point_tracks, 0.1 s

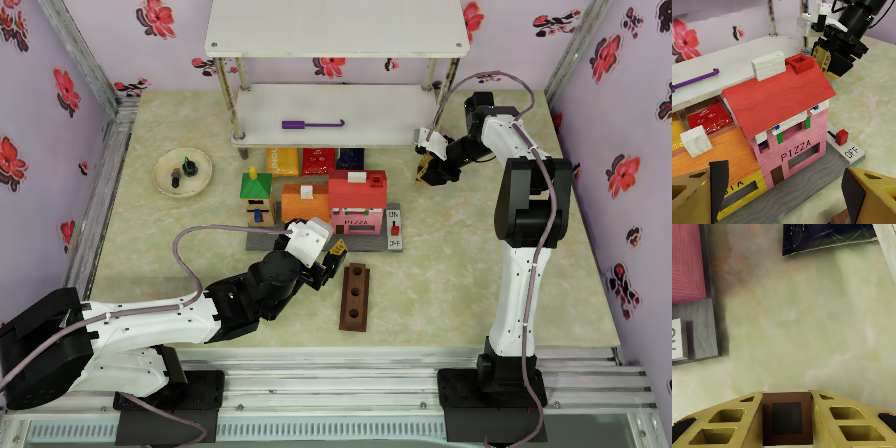R 198 -119 1082, -61 29 74, 18 -86 48, 19. L -24 21 862, 49 -59 64, 84 52 -17, 61. Camera 952, 0 -49 -87
0: (464.8, 151.3, 0.994)
1: (421.5, 179.3, 1.073)
2: (423.0, 165.6, 1.092)
10: (286.2, 278.8, 0.785)
11: (341.5, 246.8, 0.855)
12: (304.7, 223.9, 0.869)

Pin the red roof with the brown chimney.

0: (472.1, 139.1, 0.920)
1: (425.0, 165.0, 1.004)
2: (425.7, 157.4, 1.013)
10: (286.1, 278.8, 0.785)
11: (341.3, 246.7, 0.855)
12: (304.9, 224.0, 0.869)
